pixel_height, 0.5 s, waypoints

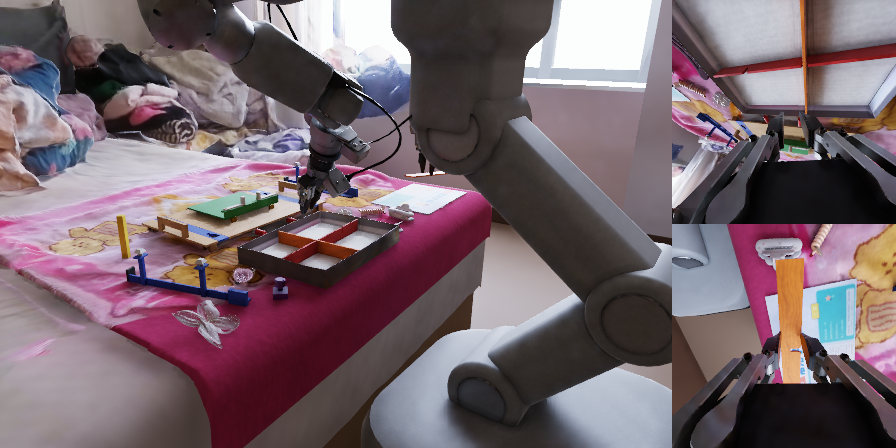R 258 361 1480, -6 99 -12, -70 4 71, 29. L -66 365 1147, -25 84 49, -65 23 -73, 22. Camera 466, 0 33 94, 100 0 0

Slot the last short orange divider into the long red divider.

R389153164475529513486 L273196111540515502501
